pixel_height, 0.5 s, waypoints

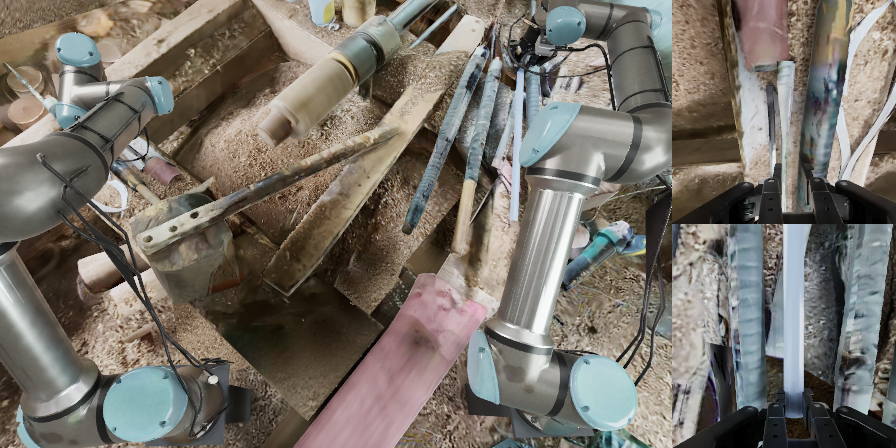R 525 894 903, 0 100 5, -98 -1 21, 19. L -639 874 690, -34 94 9, -61 -15 -78, 23. Camera 968, -2 91 42, 100 2 0

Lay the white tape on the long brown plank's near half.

R530051138494502500481 L106129093500500500499
